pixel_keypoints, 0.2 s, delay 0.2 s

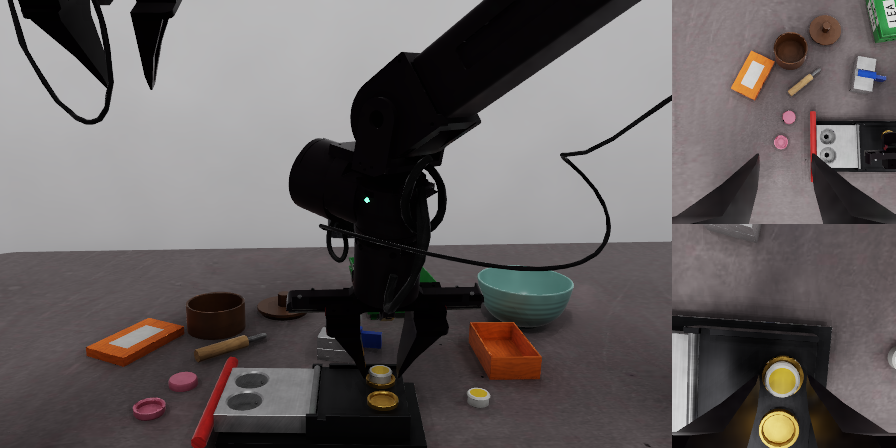R 43 134 552, -1 88 48, 100 -1 4, 31. L -169 -121 476, 0 73 68, 100 1 -1, 34. Camera 307, 0 -97 -23

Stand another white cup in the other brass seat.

R595491479554663481612661483 L250094500329278500258278500
